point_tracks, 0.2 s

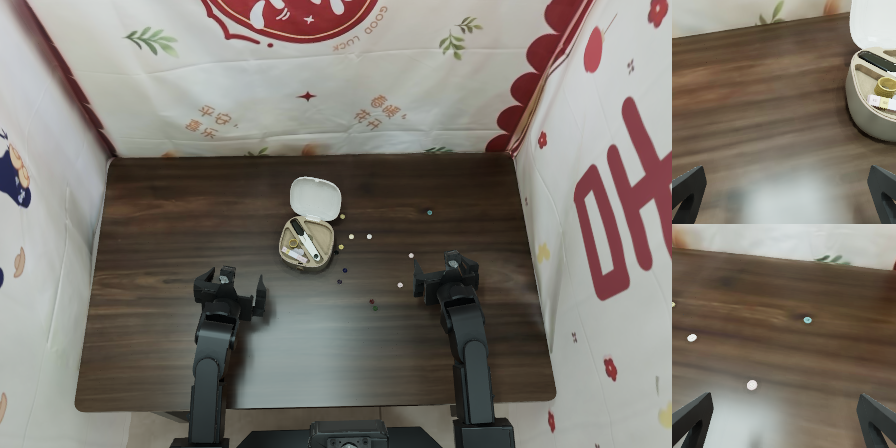R 218 80 1245, -16 -62 77, 98 -16 7, 89. L -212 112 1236, 9 -61 79, 99 16 1, 99. Camera 1254, 1 -40 -91
0: (455.1, 301.9, 1.153)
1: (412.6, 265.7, 1.241)
2: (461.9, 257.2, 1.249)
10: (223.0, 318.2, 1.141)
11: (264.4, 281.0, 1.236)
12: (209.0, 272.1, 1.235)

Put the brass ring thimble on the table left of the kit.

0: (462.9, 263.0, 1.167)
1: (421.5, 242.6, 1.266)
2: (454.2, 229.9, 1.275)
10: (229.5, 293.3, 1.138)
11: (274.8, 272.9, 1.240)
12: (227.2, 252.2, 1.244)
